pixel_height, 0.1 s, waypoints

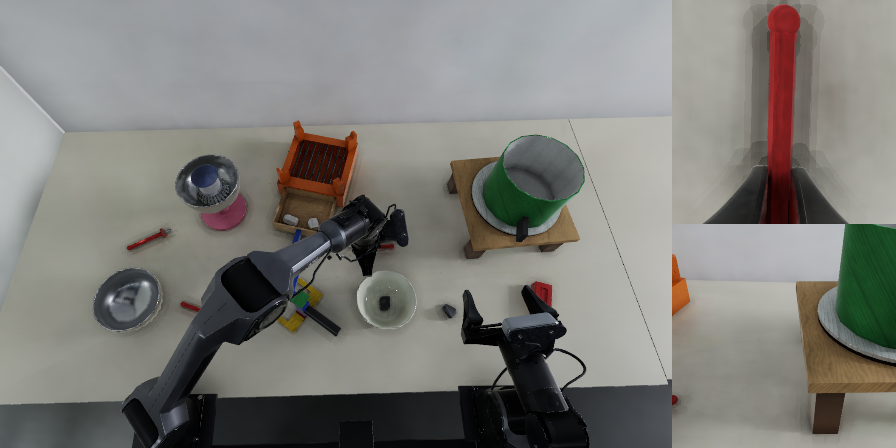R 280 670 187, -8 28 96, 100 1 8, 100. L 59 835 353, 5 99 15, 6 15 -99, 9. Camera 857, -1 90 44, 100 1 0

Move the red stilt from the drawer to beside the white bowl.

L364248019499499499518
